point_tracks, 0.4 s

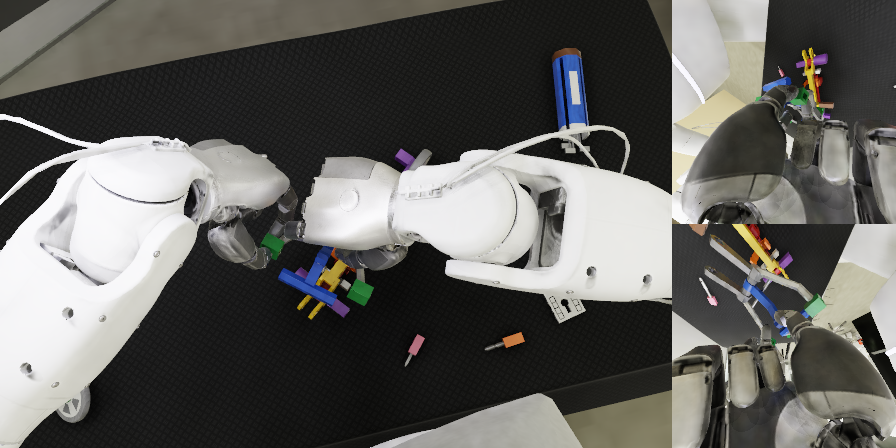R -8 23 716, -14 24 96, 85 52 -1, 16, tips -40 -84 194, -38 -107 194, -20 -77 100, 0 -78 94, 18 -84 82. L -72 23 713, 13 56 82, 30 -81 51, 13, tips -40 85 191, -40 107 191, -22 77 101, -3 78 96, 16 84 85. Camera 940, 0 -26 -97
0: (345.8, 218.3, 0.600)
1: (315.3, 236.6, 0.716)
2: (343.1, 253.6, 0.716)
3: (-0.040, -0.084, 0.194)
4: (-0.038, -0.107, 0.194)
5: (-0.020, -0.077, 0.100)
6: (0.000, -0.078, 0.094)
7: (0.018, -0.084, 0.082)
10: (243.6, 177.1, 0.615)
11: (275.8, 232.6, 0.721)
12: (265.2, 257.6, 0.704)
13: (-0.040, 0.085, 0.191)
14: (-0.040, 0.107, 0.191)
15: (-0.022, 0.077, 0.101)
16: (-0.003, 0.078, 0.096)
17: (0.016, 0.084, 0.085)

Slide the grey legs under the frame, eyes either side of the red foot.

0: (347.5, 215.2, 0.593)
1: (315.7, 233.5, 0.708)
2: (345.2, 251.6, 0.708)
3: (-0.040, -0.085, 0.193)
10: (243.6, 177.2, 0.615)
11: (273.7, 237.5, 0.718)
12: (267.3, 252.5, 0.708)
13: (-0.041, 0.085, 0.191)
